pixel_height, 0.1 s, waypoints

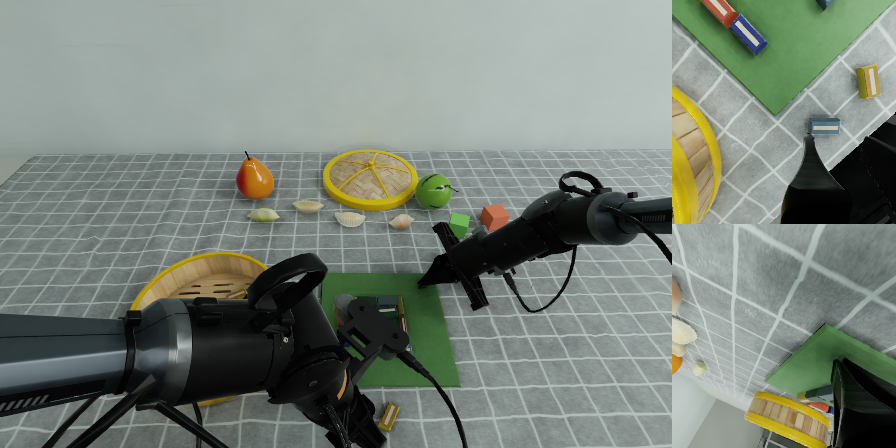R 153 488 380, -60 79 9, 31 34 -89, 0. L 0 453 165, 11 99 12, 70 1 -71, 42. Camera 507, 0 68 73, 100 0 0

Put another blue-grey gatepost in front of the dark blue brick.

R426284017499500499500 L336417035493500507499
